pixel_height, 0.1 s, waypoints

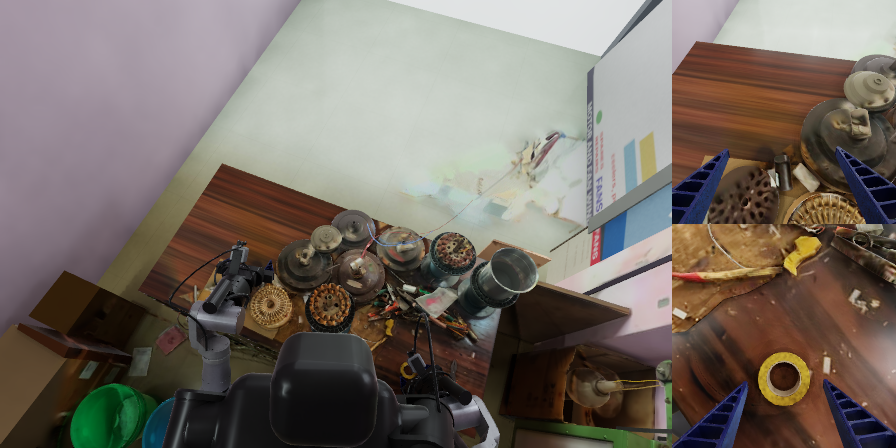R 265 1236 71, -25 87 43, 87 0 50, 74. L -240 1057 389, 14 59 80, 98 1 -18, 103. Camera 1267, 2 90 44, 100 -2 0

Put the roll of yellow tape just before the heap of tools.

R411372027499501500499
